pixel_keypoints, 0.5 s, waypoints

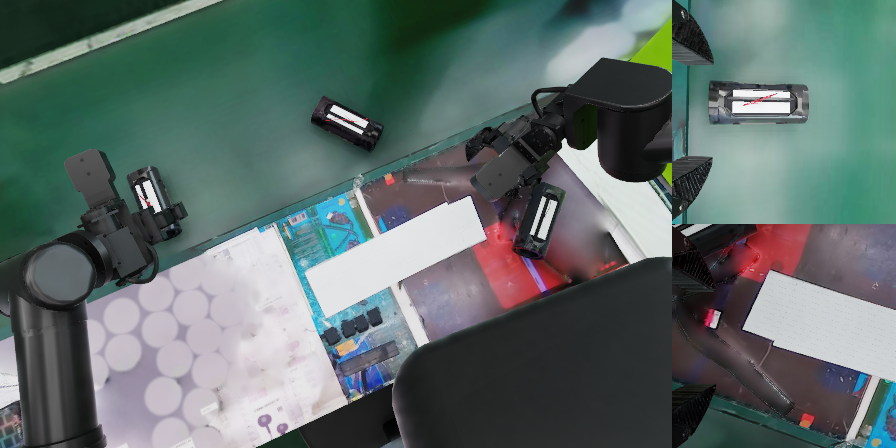R 280 -92 894, -10 21 97, -68 -73 8, 81. L -324 -4 864, -16 -14 98, 91 -41 9, 81. Camera 978, 0 -21 -98

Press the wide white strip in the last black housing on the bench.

R744447487739494489684457490 L301512500346478500289515500
